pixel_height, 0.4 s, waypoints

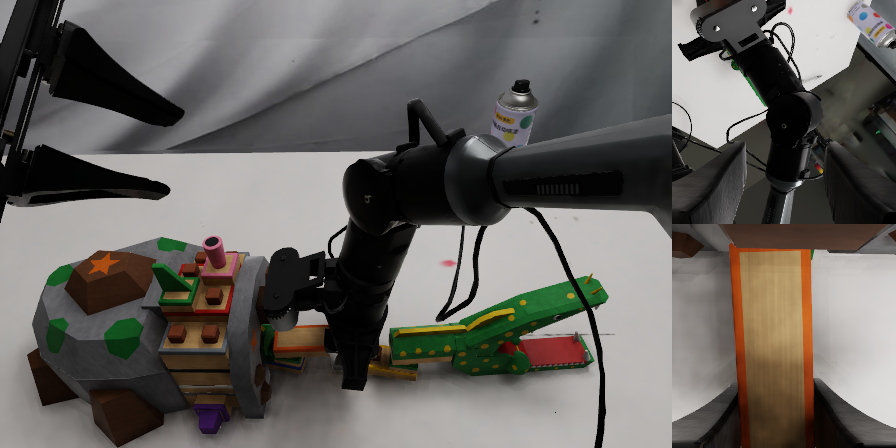R -13 444 276, -19 98 1, 4 0 100, 33. L -123 148 232, 75 60 28, 12 -54 84, 44. Camera 471, -3 68 73, 100 5 0

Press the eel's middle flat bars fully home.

R342343030500500501497 L147151323500500500499
